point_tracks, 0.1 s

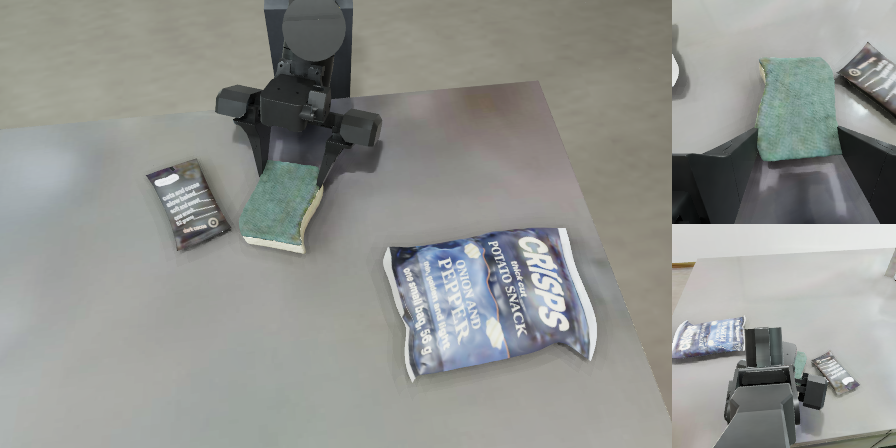R -53 -61 608, -17 90 39, -96 -23 13, 66. Camera 544, 0 -45 -89
0: (306.2, 73.6, 0.561)
1: (326.1, 182.1, 0.603)
2: (258.8, 166.6, 0.614)

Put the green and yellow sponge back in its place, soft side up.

0: (332.8, 57.4, 0.548)
1: (356.8, 167.4, 0.591)
2: (289.0, 158.0, 0.598)
